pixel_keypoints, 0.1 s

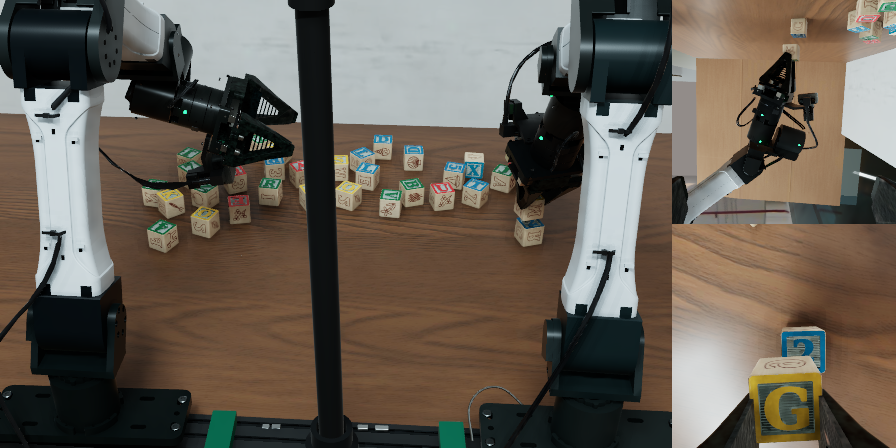R 267 -34 1168, -10 62 78, 96 -15 24, 30. L -63 -118 1093, 96 25 15, 0 -53 85, 93. Camera 695, 0 -84 -55

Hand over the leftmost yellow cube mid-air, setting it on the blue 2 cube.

R724367512685460512711454510 L358324500453333502448394498
